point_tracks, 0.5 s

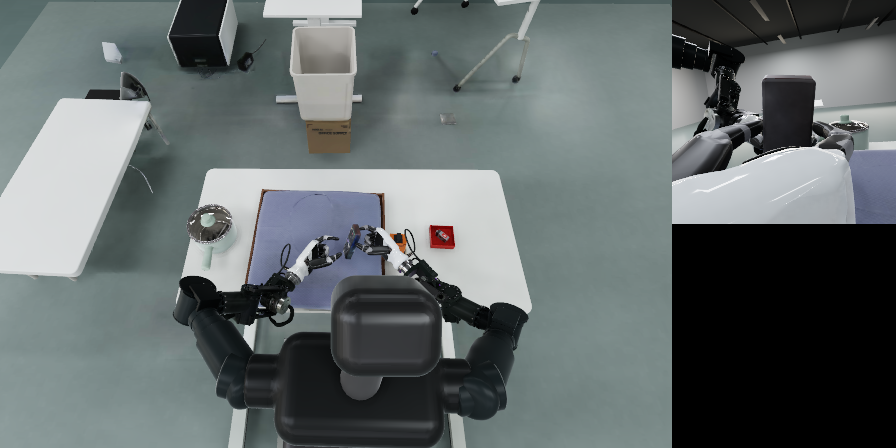R 64 44 1149, -96 -1 -26, -16 -79 59, 41, tips 9 149 166, 7 205 172, -6 152 121, -27 157 118, -48 161 114. L 4 72 1169, 95 -29 -14, -14 -77 62, 49, tips 38 120 190, 41 181 195, 43 128 145, 61 132 143, 79 133 137. Camera 1241, -1 -50 -86
0: (393.8, 238.3, 1.180)
1: (359.2, 246.8, 1.131)
2: (355.3, 230.4, 1.167)
3: (0.009, 0.149, 0.166)
4: (0.007, 0.205, 0.172)
5: (-0.006, 0.152, 0.121)
6: (-0.027, 0.157, 0.118)
7: (-0.048, 0.161, 0.114)
10: (300.9, 257.9, 1.186)
11: (335.7, 238.4, 1.190)
12: (338.9, 256.4, 1.147)
13: (0.038, 0.120, 0.190)
14: (0.041, 0.181, 0.195)
15: (0.043, 0.128, 0.145)
16: (0.061, 0.132, 0.143)
17: (0.079, 0.133, 0.137)

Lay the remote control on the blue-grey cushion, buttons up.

0: (393.8, 238.5, 1.181)
1: (357.8, 241.3, 1.143)
2: (356.6, 235.9, 1.155)
3: (0.009, 0.149, 0.167)
10: (308.6, 254.0, 1.189)
11: (343.3, 233.1, 1.191)
12: (346.7, 255.3, 1.143)
13: (0.038, 0.117, 0.190)
14: (0.041, 0.185, 0.195)
